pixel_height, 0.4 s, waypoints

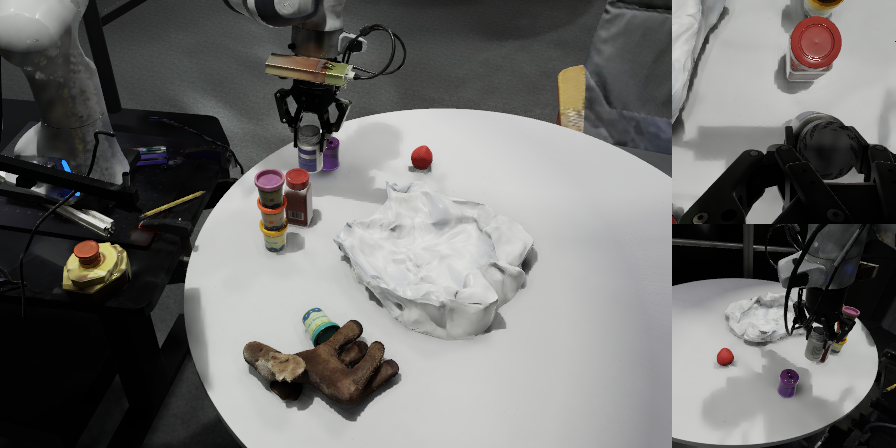R -48 787 1071, -8 96 -26, -96 -1 28, 47. Camera 906, 0 68 73, 100 0 0

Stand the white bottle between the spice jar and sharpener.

R316162075500497500460
